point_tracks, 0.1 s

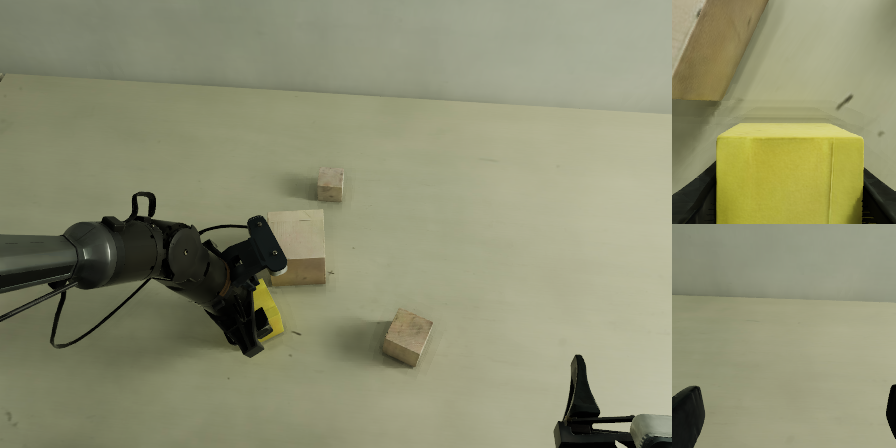R 286 144 508, 14 -69 71, 99 6 -13, 100. L -111 116 715, 29 42 86, 46 73 -51, 59. Camera 702, 0 -55 -83
0: (676.4, 510.0, 0.422)
1: (570.6, 368.9, 0.515)
2: (704.6, 381.6, 0.500)
10: (209.1, 281.2, 0.611)
11: (265.1, 335.1, 0.694)
12: (242.2, 287.2, 0.735)

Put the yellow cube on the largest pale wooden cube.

10: (202.6, 274.7, 0.594)
11: (254.6, 316.8, 0.689)
12: (243.0, 292.9, 0.708)
